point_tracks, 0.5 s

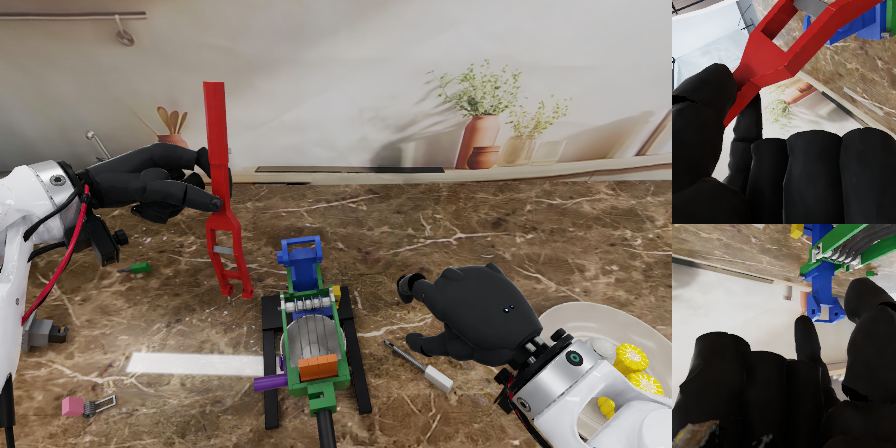R 90 111 459, -75 32 57, 5 90 -43, 31, tips 2 -126 201, 13 -164 191, -25 -133 94, -8 -135 88, 8 -125 80. L -132 -35 450, 98 10 -17, 19 -35 92, 10, tips 1 141 194, 6 152 184, -23 131 94, -13 128 84, 4 124 76. Camera 625, 0 -69 -73
0: (515.0, 295.8, 0.391)
1: (409.0, 296.3, 0.471)
2: (414.8, 339.5, 0.448)
3: (0.002, -0.126, 0.201)
4: (0.013, -0.164, 0.191)
5: (-0.025, -0.133, 0.094)
6: (-0.008, -0.135, 0.088)
7: (0.008, -0.125, 0.080)
10: (129.8, 185.1, 0.470)
11: (227.7, 190.5, 0.464)
12: (215.9, 197.8, 0.437)
13: (0.001, 0.141, 0.194)
14: (0.006, 0.152, 0.184)
15: (-0.023, 0.131, 0.094)
16: (-0.013, 0.128, 0.084)
17: (0.004, 0.124, 0.076)

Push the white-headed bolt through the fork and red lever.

0: (548.8, 347.7, 0.410)
1: (445.6, 323.7, 0.499)
2: (439.6, 361.6, 0.472)
10: (129.6, 185.1, 0.470)
11: (225.7, 191.6, 0.459)
12: (217.8, 196.5, 0.441)
13: (0.000, 0.140, 0.194)
14: (0.006, 0.153, 0.184)
